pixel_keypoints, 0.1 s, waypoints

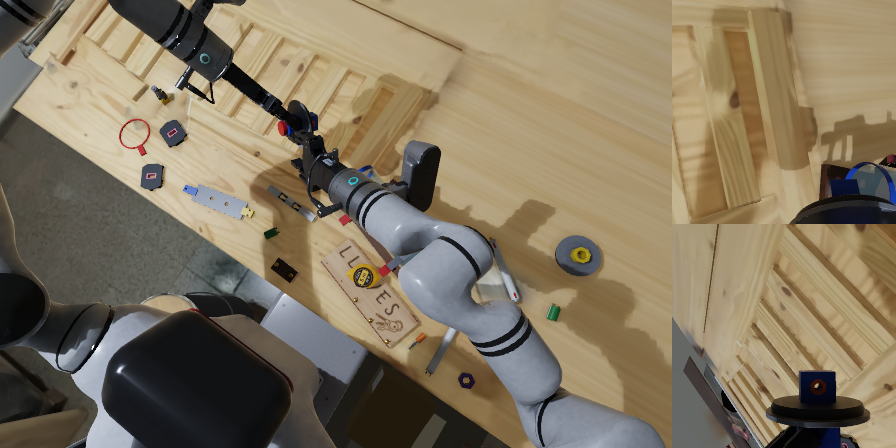R -61 -117 559, -55 -49 68, 2 80 60, 40. L -84 -181 588, 59 33 74, 55 50 -67, 32. Camera 763, -10 -20 -97

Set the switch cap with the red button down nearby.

R515430499472358498474414502 L394274502453346520449340484
